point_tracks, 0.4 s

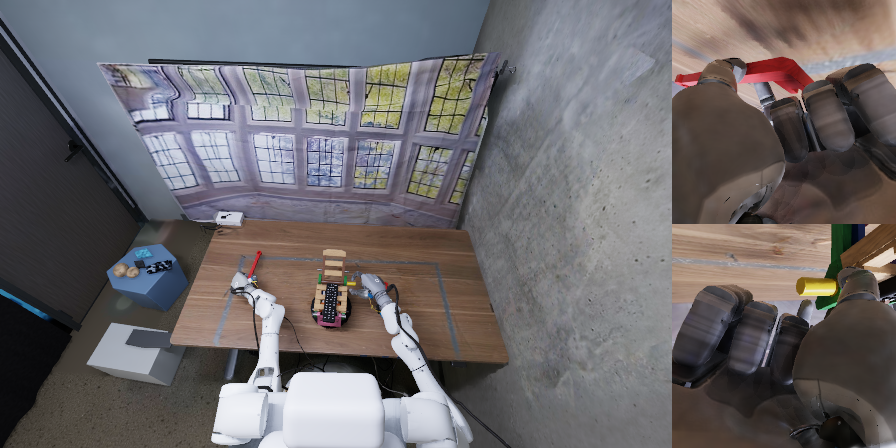R 74 271 1271, -54 32 78, -21 85 -49, 38, tips -55 -145 233, -51 -190 233, -23 -147 130, -4 -151 127, 16 -156 123. L -422 254 1411, 5 16 99, -99 -9 6, 12, tips -64 155 220, -65 177 221, -30 149 127, -9 149 125, 11 154 120. Camera 1293, 1 -65 -76
0: (369.9, 280.8, 1.178)
1: (353.9, 279.1, 1.286)
2: (351.5, 291.4, 1.257)
3: (-0.055, -0.145, 0.233)
4: (-0.051, -0.190, 0.233)
5: (-0.023, -0.147, 0.130)
6: (-0.004, -0.151, 0.127)
7: (0.016, -0.156, 0.123)
10: (241.1, 275.9, 1.293)
11: (247.1, 275.2, 1.412)
12: (253.4, 275.9, 1.410)
13: (-0.064, 0.155, 0.220)
14: (-0.065, 0.177, 0.221)
15: (-0.030, 0.149, 0.127)
16: (-0.009, 0.149, 0.125)
17: (0.011, 0.154, 0.120)

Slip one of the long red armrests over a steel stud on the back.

0: (369.8, 280.8, 1.178)
1: (353.9, 278.8, 1.286)
2: (351.4, 291.7, 1.257)
3: (-0.056, -0.145, 0.233)
10: (241.1, 274.1, 1.286)
11: (248.5, 273.2, 1.405)
12: (252.5, 273.7, 1.404)
14: (-0.064, 0.176, 0.221)
